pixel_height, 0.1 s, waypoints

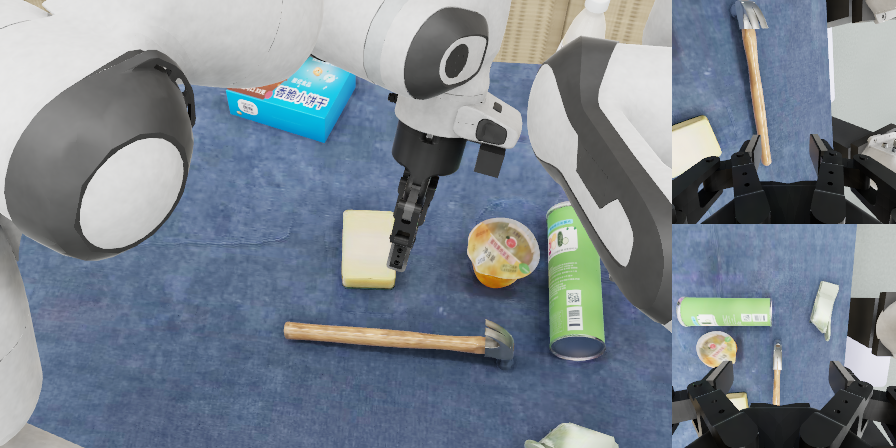R 276 696 461, 1 100 -3, -12 -3 -99, 85. L 76 813 527, -18 88 -43, -24 -46 -85, 44. Camera 1008, 0 83 56, 100 0 0

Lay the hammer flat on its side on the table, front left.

L447269129479504512498
